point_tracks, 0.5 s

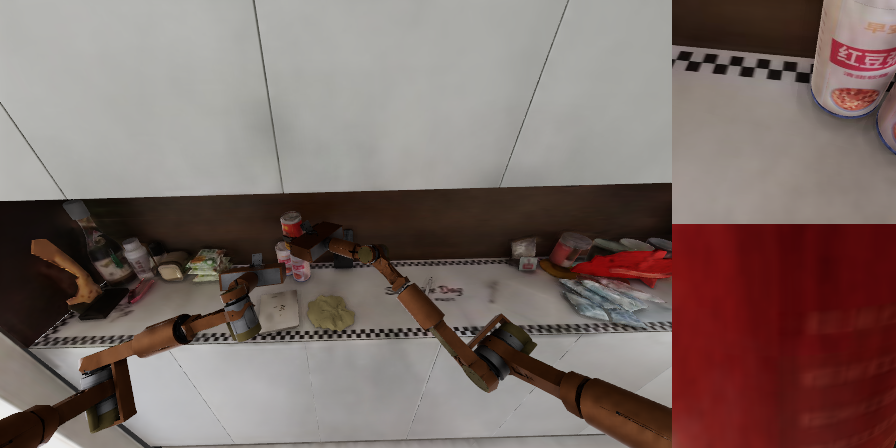R -139 31 764, -78 -17 61, 61 -42 66, 64. L -230 142 726, -11 2 99, 99 -10 11, 83. Base. Camera 618, -2 -86 -52
0: (320.8, 240.9, 0.692)
1: (284.8, 239.0, 0.736)
2: (303.3, 227.6, 0.792)
10: (254.2, 276.6, 0.607)
11: (280.1, 266.8, 0.732)
12: (246.8, 270.8, 0.721)
base: (0.000, 0.000, 0.000)

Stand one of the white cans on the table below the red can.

0: (325.6, 239.9, 0.679)
1: (289.4, 237.4, 0.726)
2: (306.8, 226.7, 0.778)
10: (254.3, 276.7, 0.607)
11: (280.2, 266.8, 0.732)
12: (246.7, 270.8, 0.721)
base: (0.000, 0.000, -0.001)
